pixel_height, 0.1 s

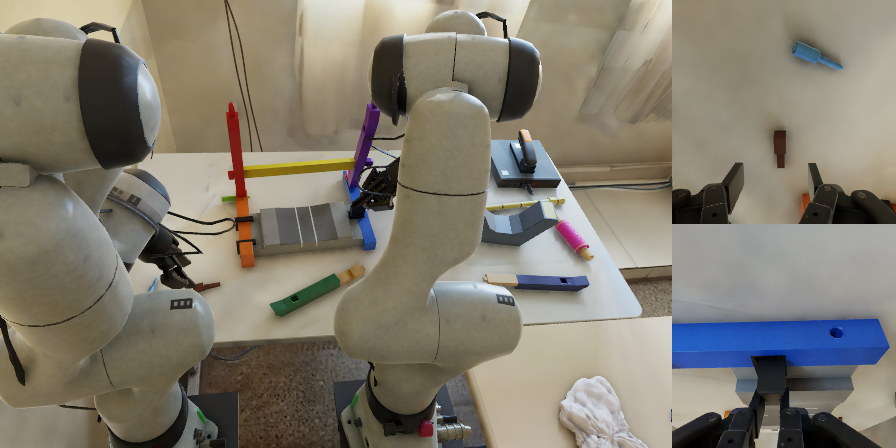R 116 856 841, -70 70 -14, 19 -1 -98, 17. L -261 852 608, 35 93 13, -36 0 93, 58. Camera 922, 5 74 67, 100 -7 0

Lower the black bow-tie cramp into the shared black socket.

R358205063501500500483 L188274070500500500501
